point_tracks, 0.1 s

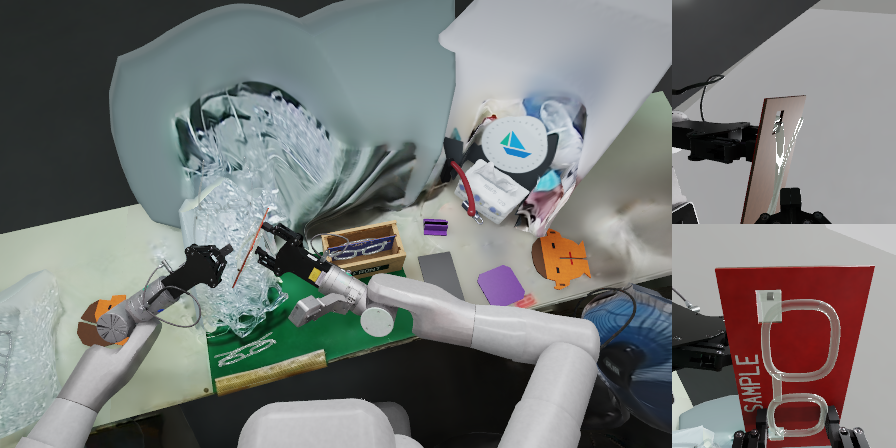R -135 30 883, -86 -51 4, 45 -79 -41, 46. L -202 48 871, 83 -54 -16, -56 -82 -12, 0. Camera 1133, -1 -44 -90
0: (318.8, 273.3, 0.878)
1: (257.1, 253.3, 0.897)
2: (270.9, 226.0, 0.870)
10: (176.2, 284.0, 0.890)
11: (223.4, 245.7, 0.870)
12: (229.8, 254.5, 0.873)

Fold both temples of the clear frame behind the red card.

0: (319.1, 276.3, 0.884)
1: (264.0, 244.1, 0.891)
2: (269.3, 235.7, 0.885)
10: (176.2, 284.0, 0.890)
11: (223.4, 245.7, 0.870)
12: (229.7, 254.5, 0.873)
